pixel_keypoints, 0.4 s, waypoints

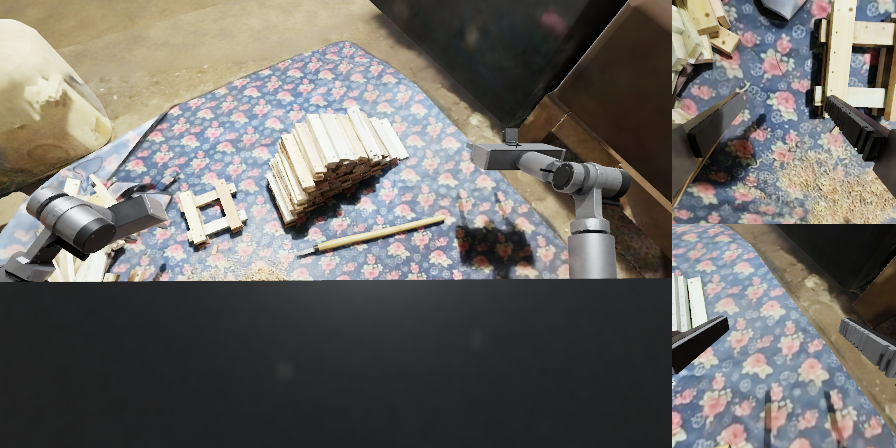R 392 -202 823, 0 -40 92, 100 0 0, 92. L -447 19 764, -11 15 98, 90 -39 16, 64. Base. Camera 842, 0 -40 -92

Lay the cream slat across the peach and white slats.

R674397500 L266524461318521469277544466 B500500502
